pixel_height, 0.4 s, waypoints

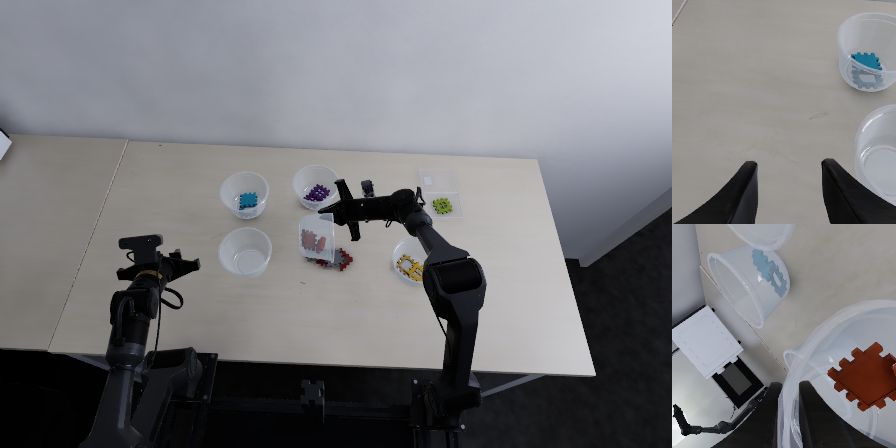R -8 886 542, -85 49 20, 29 74 -61, 8. L -362 831 389, -12 65 75, 99 1 15, 36. Camera 1052, 2 87 50, 100 -2 0

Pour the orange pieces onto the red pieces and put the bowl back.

R329215150484508534496 L168255222500500500501
